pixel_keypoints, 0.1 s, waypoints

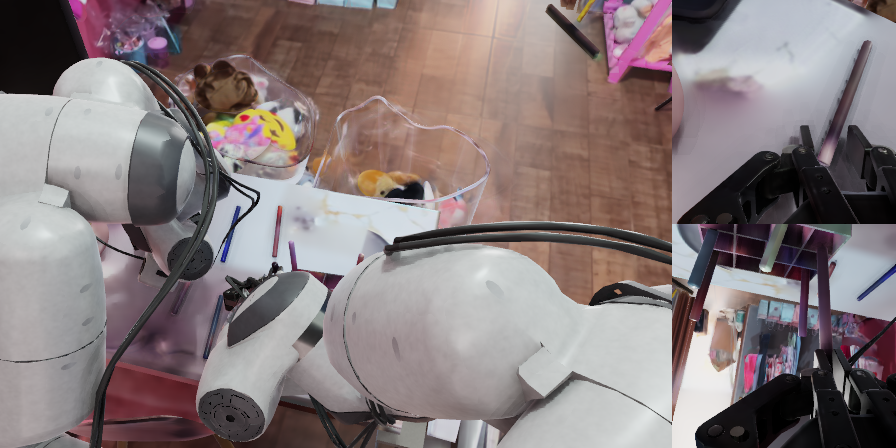R -90 78 922, 4 -32 95, -100 7 6, 9. L -347 -2 1212, -39 -16 91, 87 -38 30, 31. Camera 969, 0 -62 -79

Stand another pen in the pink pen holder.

R430643521448589519436590518 L336514505339493504318506506
